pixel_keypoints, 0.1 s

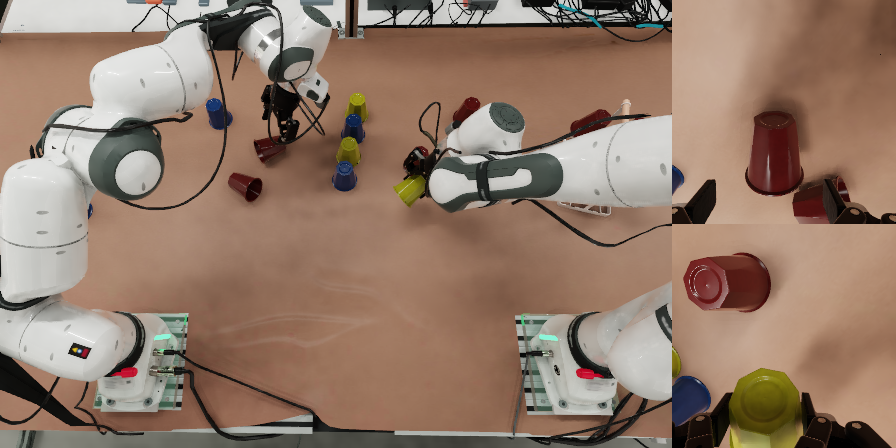R 203 -97 1030, -27 26 93, 65 76 -2, 59. L -173 -252 1101, -38 50 78, 48 82 -30, 88. Camera 1048, -2 -33 -94

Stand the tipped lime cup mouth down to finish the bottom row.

R585422492562433497573449500 L449314500445383501430342499
